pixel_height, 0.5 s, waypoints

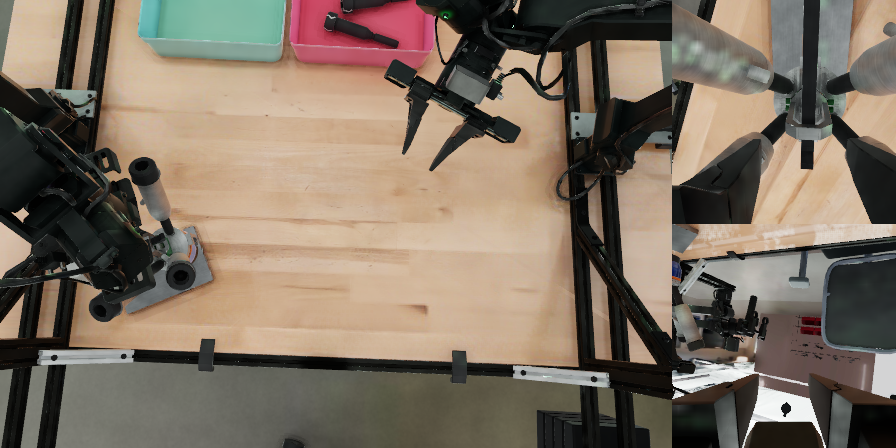R 113 638 218, -47 31 -82, 88 12 -46, 35. L -250 661 112, 8 99 -9, -37 11 92, 41. Camera 884, 0 98 20, 100 0 0

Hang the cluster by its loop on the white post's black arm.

R421154245499500499501 L121230283483500482502
